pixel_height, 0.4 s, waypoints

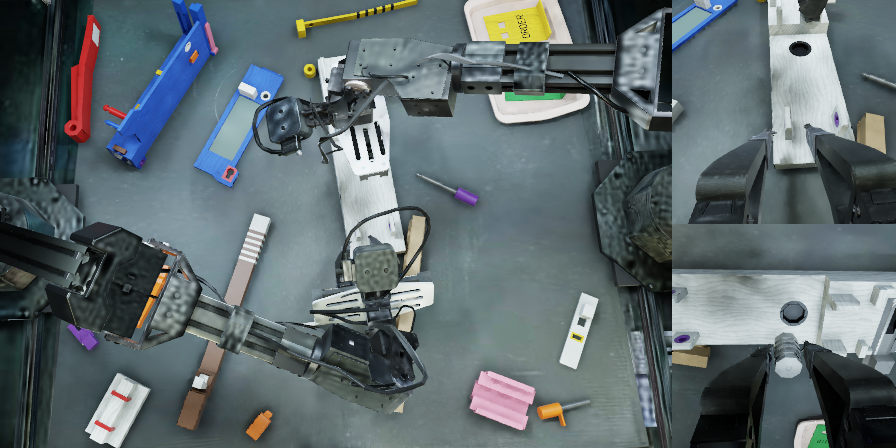R 34 789 308, 2 100 0, -18 1 98, 20. L 29 819 175, -13 49 86, 99 -1 15, 21. Camera 874, -1 97 24, 100 1 0

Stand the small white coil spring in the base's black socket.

R360145066500502502480 L361246055500500500501
